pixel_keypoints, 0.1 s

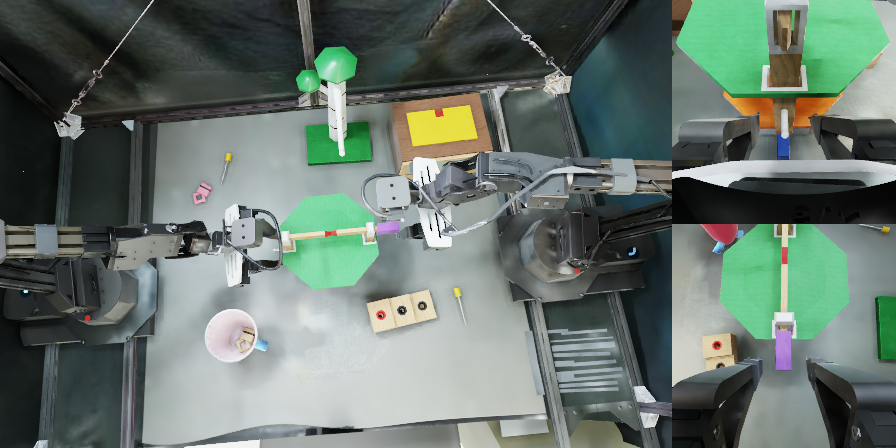R 110 -2 833, -47 30 83, -11 -95 29, 37. L -112 50 930, 80 11 59, 9 95 -29, 43. Camera 1019, -1 -28 -96

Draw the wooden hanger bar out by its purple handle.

R602465507563525505557476508 L390530505447562503445513505
